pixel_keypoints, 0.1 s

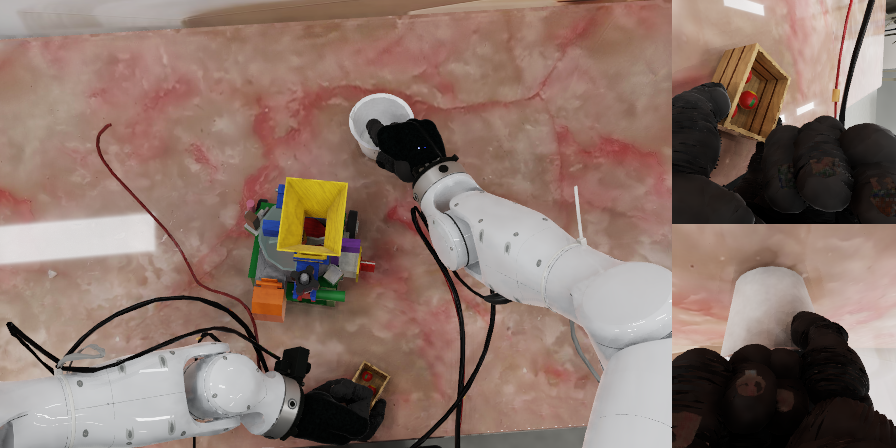R 59 -117 1270, -69 8 72, -7 98 -17, 0, tips 23 -139 189, 13 -154 190, 8 -122 129, 21 -120 123, 32 -118 111. L 39 238 1171, 32 -21 92, 85 50 -18, 42, tips -14 117 191, -13 173 194, -1 122 126, 9 123 120, 18 125 100. Camera 1214, 0 -35 -94

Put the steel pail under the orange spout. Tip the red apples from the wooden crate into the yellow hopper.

R600353476540362478539381478 L502799475545757478513727476t500500500i500500500m500500500r500500500
